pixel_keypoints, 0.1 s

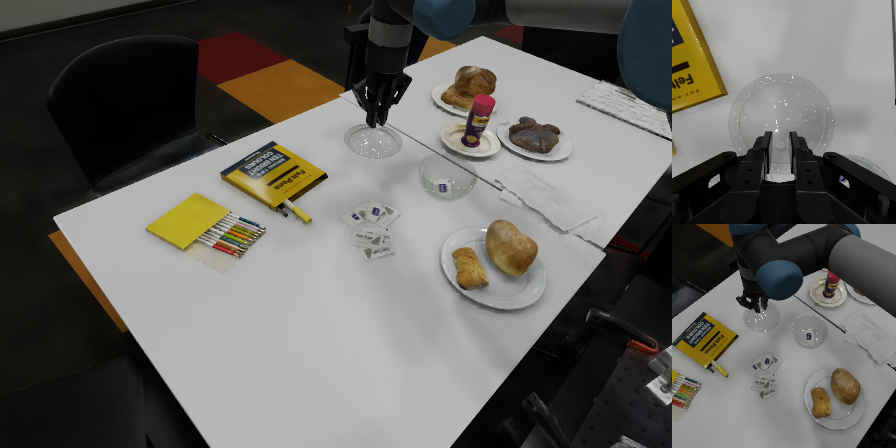R 83 -217 880, -7 71 70, 85 -32 41, 16. Camera 608, 7 -70 -71

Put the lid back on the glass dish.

R599267491579354495591351489
